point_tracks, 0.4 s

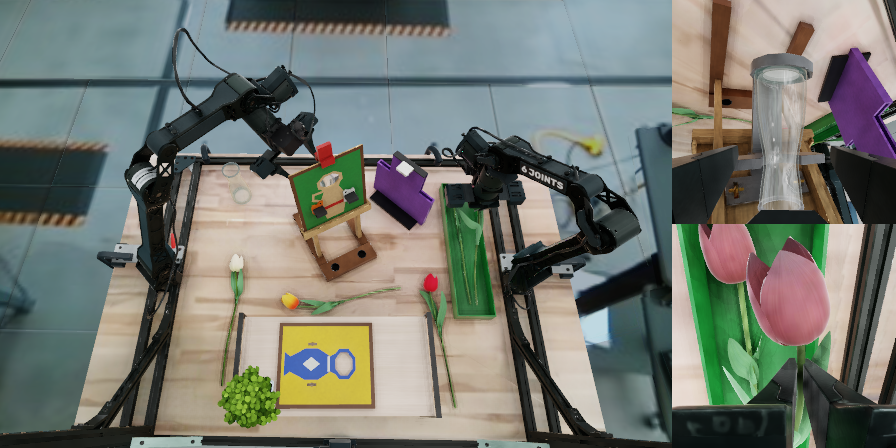R 374 -41 1076, 7 43 90, 100 -3 -6, 3. L -77 -136 968, 58 60 55, 65 -75 13, 73. Camera 1040, 0 -42 -91
0: (489.3, 184.8, 0.968)
1: (472.7, 208.5, 1.076)
2: (481.7, 208.2, 1.075)
10: (269.9, 130.1, 0.902)
11: (316.3, 152.8, 0.974)
12: (290.6, 181.1, 0.962)

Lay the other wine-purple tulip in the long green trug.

0: (481.5, 193.6, 1.010)
1: (467.0, 215.3, 1.119)
2: (474.4, 215.1, 1.117)
10: (270.0, 130.2, 0.902)
11: (316.2, 153.0, 0.974)
12: (290.7, 181.0, 0.962)
